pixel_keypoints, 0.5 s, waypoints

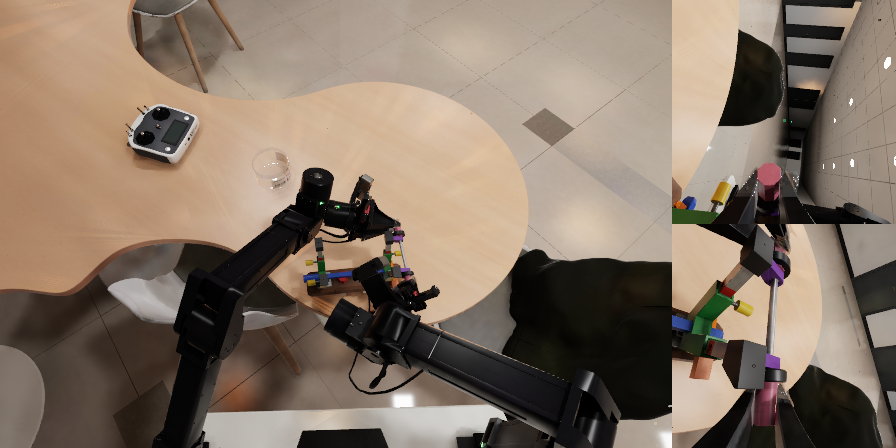R 143 117 745, 43 -43 79, 70 -40 -59, 14. L 122 5 804, 98 19 6, 15 -47 -87, 15. Camera 877, -1 -48 -88

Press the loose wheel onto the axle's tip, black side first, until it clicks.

R553647500567592496577586505 L503493499559506505557513489
